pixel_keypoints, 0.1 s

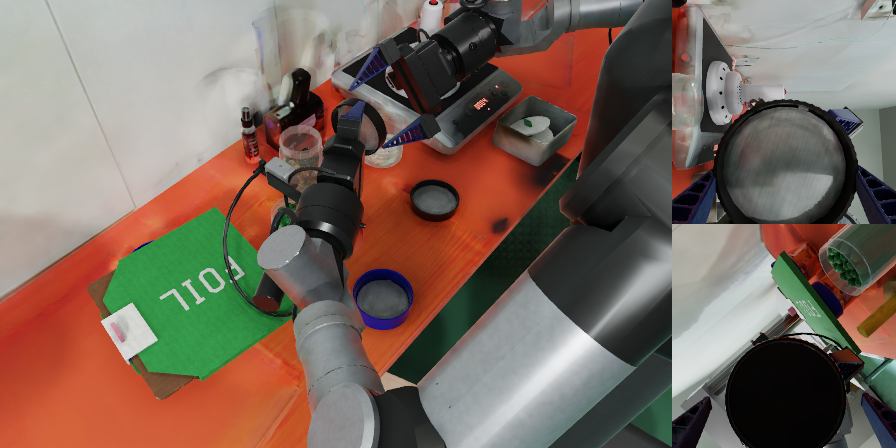R 54 -168 855, -80 58 -13, 51 79 35, 103. L 35 -143 835, 20 -76 62, 0 -64 -77, 91. Camera 772, 0 -64 -77

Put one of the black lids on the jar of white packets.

R587288485506298482546403485 L508444500524323508522394492
